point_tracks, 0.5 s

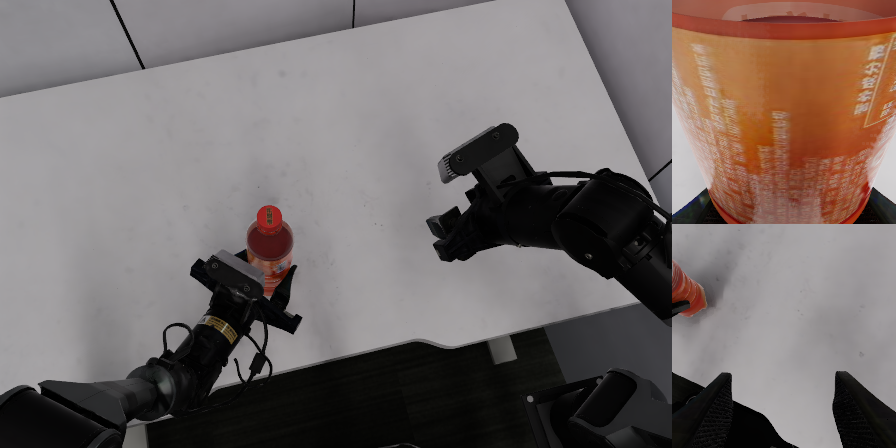R 136 -13 709, -37 -5 93, 80 -52 29, 52. L -92 55 896, 41 -59 69, 87 48 -11, 57. Camera 954, 0 -36 -93
0: (525.6, 215.8, 0.598)
1: (432.5, 229.1, 0.699)
2: (480.0, 196.0, 0.720)
10: (226.5, 321.6, 0.812)
11: (294.7, 275.9, 0.892)
12: (248.1, 249.6, 0.900)

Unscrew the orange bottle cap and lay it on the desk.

0: (525.6, 215.7, 0.598)
1: (432.5, 229.0, 0.699)
2: (480.0, 195.9, 0.720)
10: (274.2, 284.4, 0.820)
11: (330.2, 234.2, 0.894)
12: (309.9, 218.8, 0.894)
